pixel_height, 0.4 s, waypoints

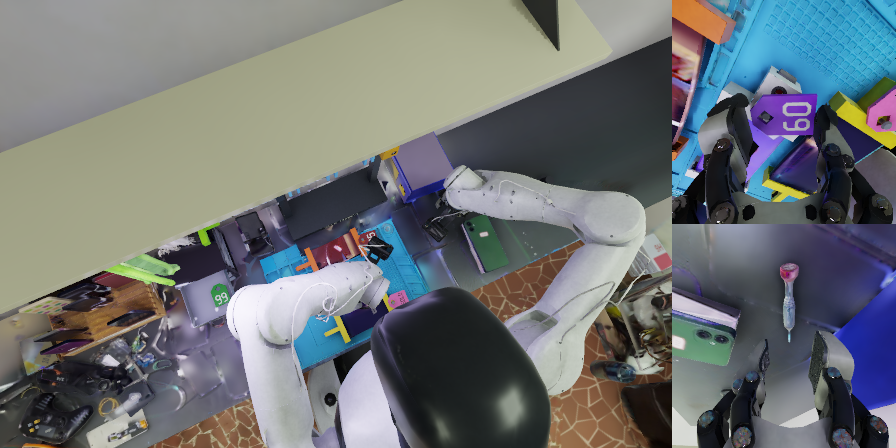R 348 1165 373, 9 99 9, -71 0 70, 40. L 89 1182 154, 9 98 18, 86 1 -52, 55. Camera 1228, 0 96 27, 100 0 0

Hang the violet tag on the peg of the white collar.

R449208063500500500499 L367281038500500500488
